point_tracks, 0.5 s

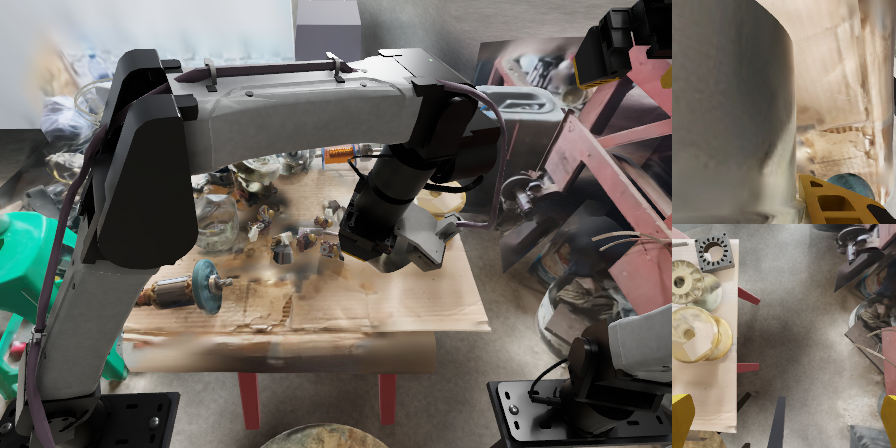R 344 -171 466, -4 23 97, 100 -2 4, 94. L 30 26 540, -25 53 81, -33 74 -58, 9. Camera 551, 1 -67 -75
0: (733.4, -1.7, 0.349)
1: (582.6, 78.0, 0.464)
2: (676.8, 77.8, 0.468)
10: (389.2, 190.2, 0.443)
11: (354.6, 251.2, 0.532)
12: (360.9, 234.9, 0.549)

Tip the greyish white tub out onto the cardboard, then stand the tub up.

0: (733.5, -1.9, 0.349)
1: (582.6, 77.8, 0.463)
2: (676.7, 77.7, 0.468)
10: (386.6, 203.0, 0.472)
11: (382.6, 275.8, 0.545)
12: (379.8, 265.1, 0.559)
